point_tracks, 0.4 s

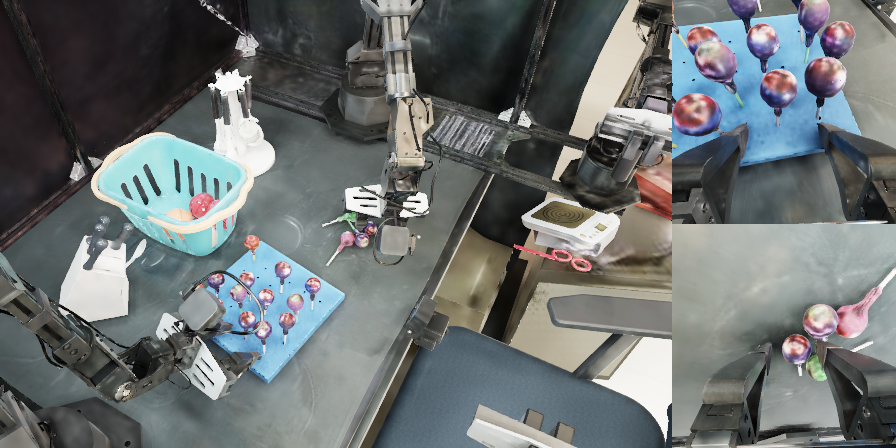R 69 7 1036, -18 50 84, -98 -6 -18, 39. L -152 186 858, 58 -4 81, 70 54 -47, 63. Camera 782, 1 -68 -73
0: (389.1, 192.8, 0.934)
1: (387.3, 228.4, 1.041)
2: (357.2, 226.7, 1.030)
10: (177.4, 360.8, 0.760)
11: (256.0, 359.4, 0.838)
12: (223.7, 325.6, 0.877)

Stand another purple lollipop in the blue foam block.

0: (389.1, 192.8, 0.935)
1: (377.4, 227.9, 1.038)
2: (367.2, 227.2, 1.034)
10: (174.7, 364.4, 0.762)
11: (251.7, 365.1, 0.843)
12: (219.4, 331.7, 0.882)
